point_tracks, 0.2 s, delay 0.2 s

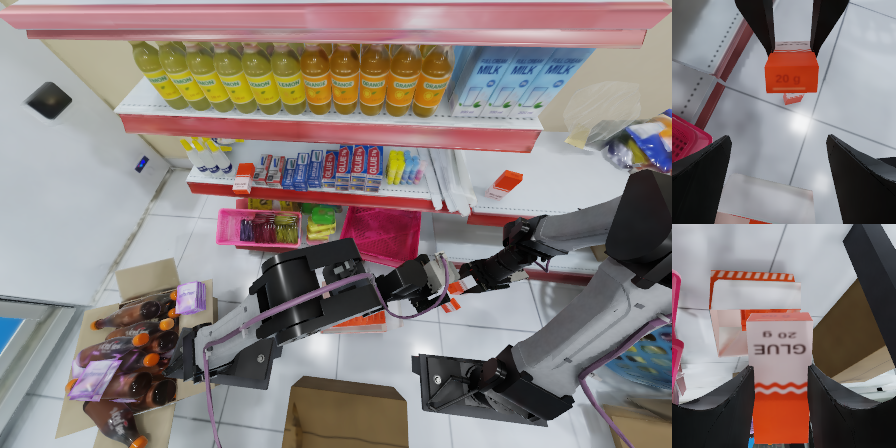R 370 182 648, -17 61 77, 22 79 -58, 36. L 266 174 612, 91 1 42, 24 81 -54, 72. Camera 976, -4 -46 -89
0: (490.6, 267.1, 0.556)
1: (456.4, 277.1, 0.664)
2: (466.8, 295.1, 0.632)
10: (397.5, 291.6, 0.562)
11: (439.6, 302.9, 0.588)
12: (423.9, 271.2, 0.637)

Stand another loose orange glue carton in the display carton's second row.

0: (489.2, 266.1, 0.552)
1: (454.8, 276.7, 0.659)
2: (464.0, 292.7, 0.631)
10: (402.4, 288.9, 0.544)
11: (447.5, 299.5, 0.565)
12: (430.5, 267.0, 0.614)
